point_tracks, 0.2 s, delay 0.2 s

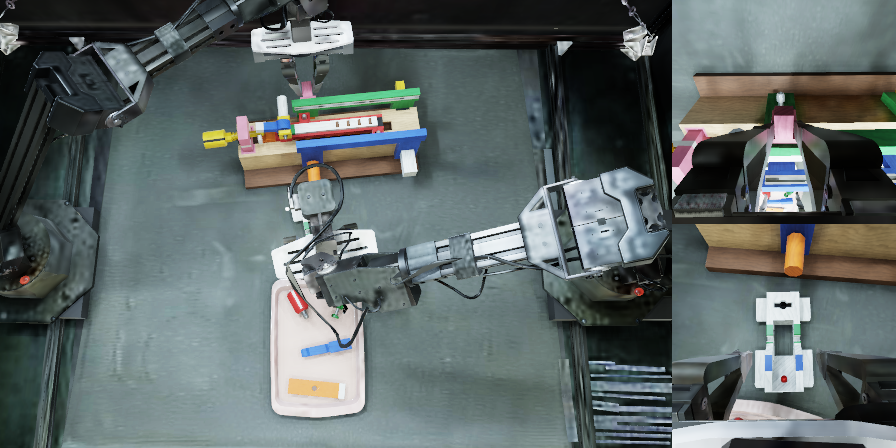R -26 22 945, -11 -27 96, 98 -19 6, 56. L -47 -221 959, 3 47 88, 99 -11 3, 15. Camera 993, 1 -25 -97
0: (327.0, 262.5, 0.830)
1: (296.3, 242.4, 0.942)
2: (342.9, 233.5, 0.947)
10: (301.1, 32.8, 0.854)
11: (317.7, 87.7, 0.960)
12: (296.2, 89.8, 0.959)

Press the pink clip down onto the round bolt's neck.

0: (327.0, 262.5, 0.830)
1: (296.0, 242.4, 0.942)
2: (343.2, 233.4, 0.947)
10: (300.2, 33.6, 0.860)
11: (311.6, 88.9, 0.966)
12: (299.4, 90.1, 0.965)
